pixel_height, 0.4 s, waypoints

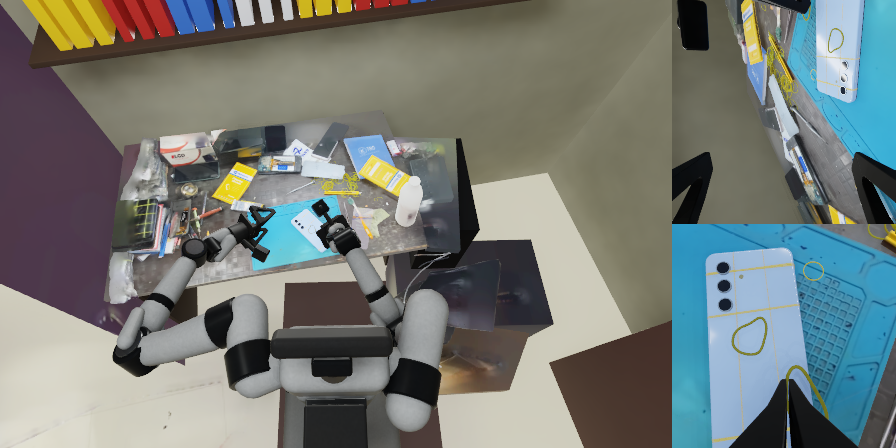R -61 1166 593, -36 79 49, 80 -1 61, 1. L -232 1060 569, 67 45 60, -39 89 -23, 89. Camera 1213, -2 88 47, 100 2 0

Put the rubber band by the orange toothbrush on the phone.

R319237031500490501499 L268221153500500500501
